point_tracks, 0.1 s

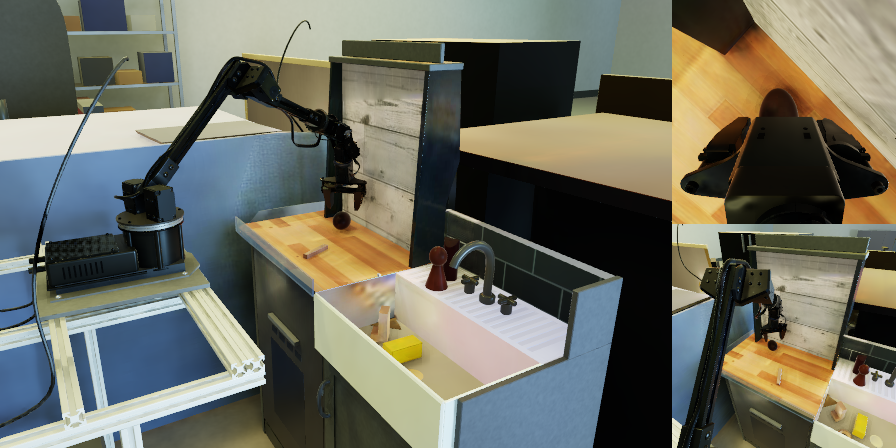R 18 -46 1221, 4 87 49, 96 9 -25, 55. Camera 421, -1 -94 -33
0: (341.9, 151.7, 1.162)
1: (327.6, 201.6, 1.230)
2: (360.7, 204.4, 1.212)

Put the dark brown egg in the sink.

0: (339.5, 151.9, 1.164)
1: (325.7, 201.6, 1.233)
2: (358.9, 204.1, 1.215)
